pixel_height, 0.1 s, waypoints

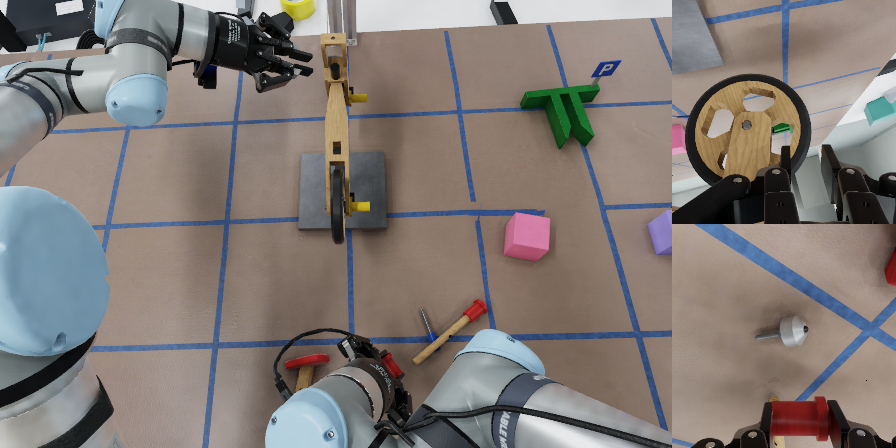R 40 723 81, 30 90 31, -58 -9 81, 39. L -88 599 575, 83 54 16, -3 -24 97, 25. Camera 801, -5 91 41, 100 6 0

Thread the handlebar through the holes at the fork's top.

R388366076500500500461 L305064202500501501499
